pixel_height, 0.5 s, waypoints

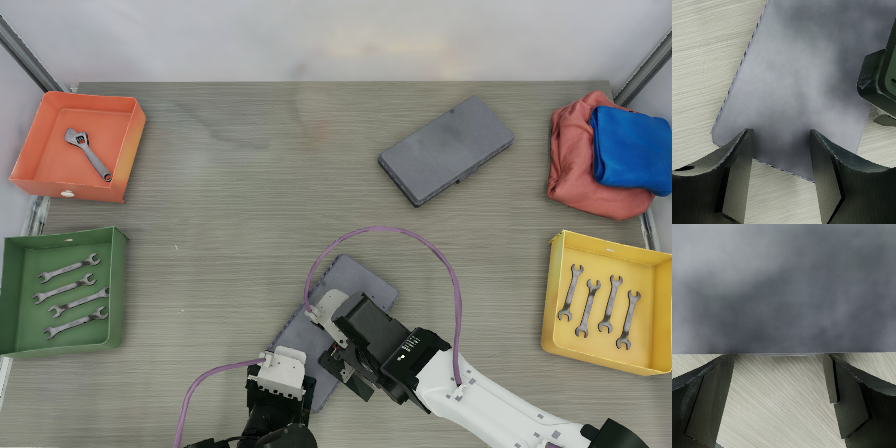R 53 843 92, -29 94 20, 60 1 80, 72. L -72 805 65, 23 54 81, 97 -3 -26, 45. Camera 863, 0 93 37, 100 0 0

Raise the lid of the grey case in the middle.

R373358050528499536501 L290380047495502502499
